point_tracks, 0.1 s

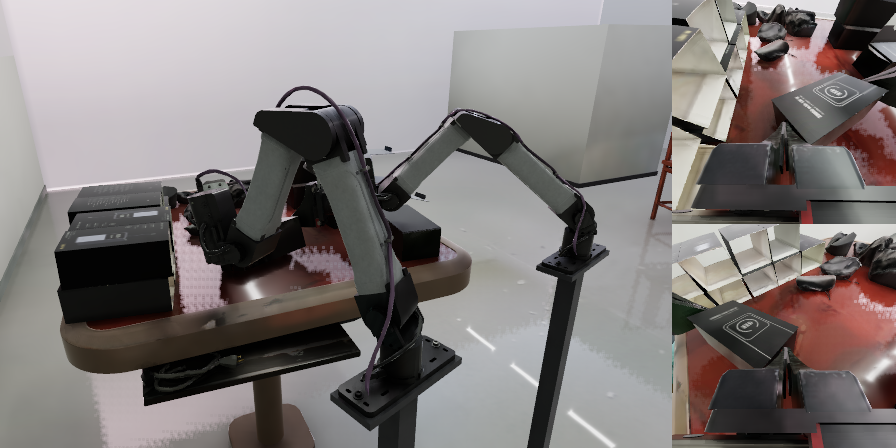R -108 -6 1127, -97 9 21, 18 -23 96, 0. L -237 46 994, -24 -16 96, 96 -21 20, 0. Camera 469, -1 -93 -36
0: (339.6, 216.6, 1.102)
1: (289.8, 222.4, 1.117)
2: (292.1, 220.5, 1.136)
10: (224.5, 259.1, 0.879)
11: (228.7, 244.7, 0.996)
12: (219.2, 246.8, 0.992)

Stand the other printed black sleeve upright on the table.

0: (343.2, 218.0, 1.090)
1: (292.8, 223.7, 1.105)
2: (295.1, 221.8, 1.125)
10: (229.3, 263.8, 0.871)
11: (232.6, 248.9, 0.987)
12: (223.1, 251.0, 0.983)
